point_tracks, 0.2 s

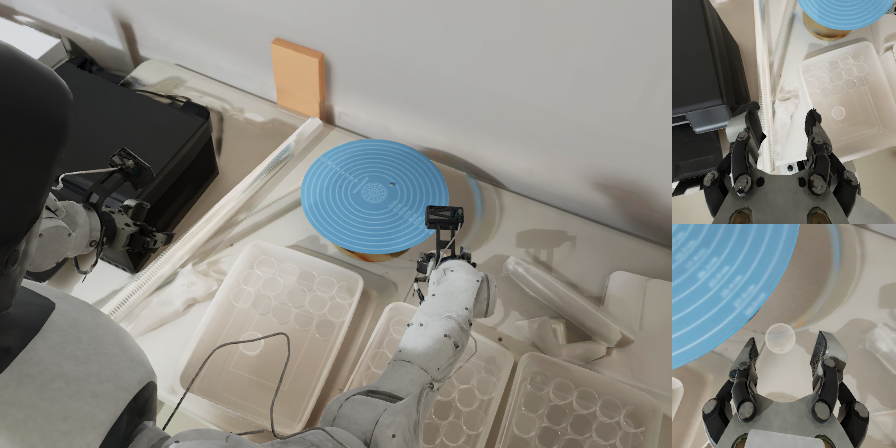R 212 68 1267, 3 -20 98, 100 3 -2, 75. L -308 6 1074, 45 -1 89, 77 51 -38, 57. Camera 1108, 0 -59 -81
0: (450.6, 275.0, 1.149)
1: (418.0, 257.3, 1.268)
2: (465.5, 258.8, 1.266)
10: (99.4, 229.3, 0.967)
11: (169.9, 239.6, 1.059)
12: (139.8, 216.3, 1.088)

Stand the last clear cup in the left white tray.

0: (444.5, 274.5, 1.172)
1: (413.1, 257.3, 1.291)
2: (459.4, 258.8, 1.289)
10: (99.3, 229.3, 0.967)
11: (170.1, 239.7, 1.059)
12: (139.7, 216.2, 1.089)
